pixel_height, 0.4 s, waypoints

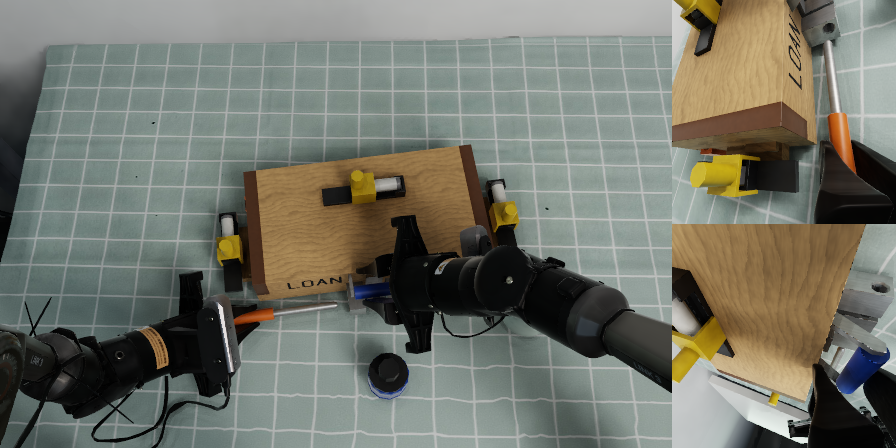R 21 769 238, -55 80 24, 13 36 -92, 29. L -134 828 217, 64 63 45, 11 50 -86, 14. Camera 849, -3 93 38, 100 3 0

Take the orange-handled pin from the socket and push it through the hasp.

R386288098497502498501 L248316022500501499486
